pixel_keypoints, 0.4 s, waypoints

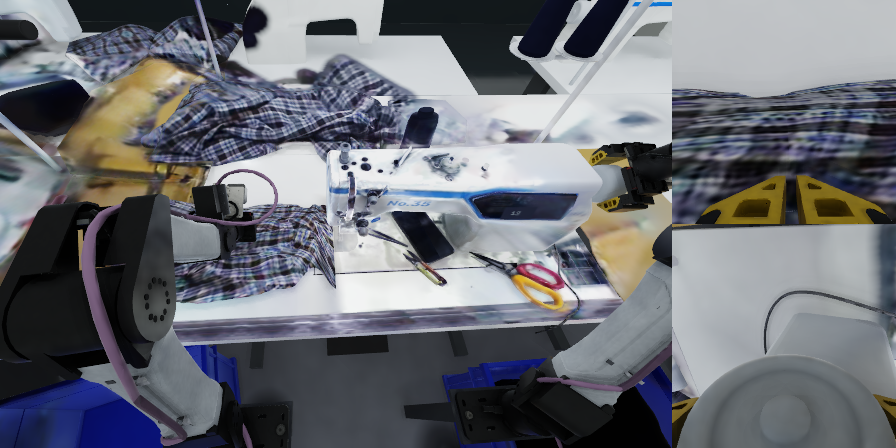R 573 -85 592, -15 23 96, 4 97 -23, 80. L -238 -5 696, -5 -18 98, 100 -2 5, 5. Camera 596, 3 -57 -82

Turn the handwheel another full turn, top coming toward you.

R840422493767394467763455529 L392510500411497500405497501
